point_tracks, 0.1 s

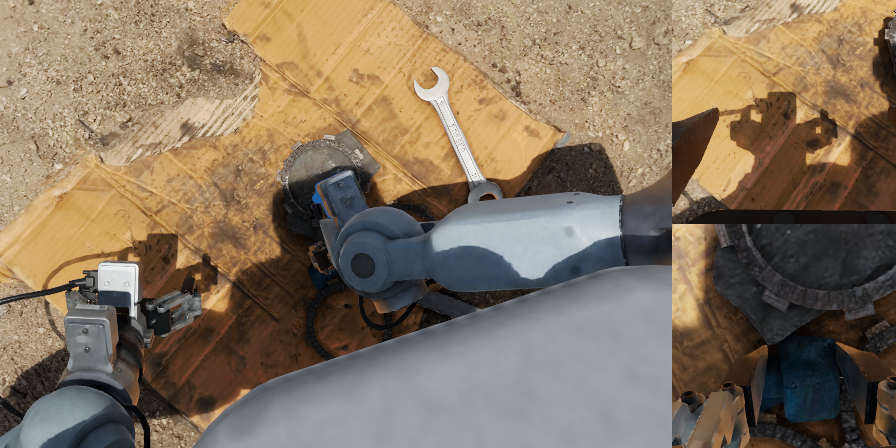R 1 28 1215, -15 0 99, 90 -41 14, 46. L -221 53 1040, 1 -47 88, 100 2 0, 101. Camera 1208, 0 -21 -98
0: (351.8, 246.6, 1.096)
1: (315.1, 254.3, 1.211)
2: (358.9, 234.2, 1.220)
10: (123.7, 328.4, 0.934)
11: (198.7, 271.0, 1.040)
12: (95.0, 268.5, 1.041)

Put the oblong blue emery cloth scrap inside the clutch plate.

0: (354.8, 245.4, 1.099)
1: (320.6, 251.9, 1.213)
2: (359.0, 234.3, 1.221)
10: (123.7, 328.6, 0.934)
11: (198.8, 271.3, 1.040)
12: (95.1, 268.7, 1.041)
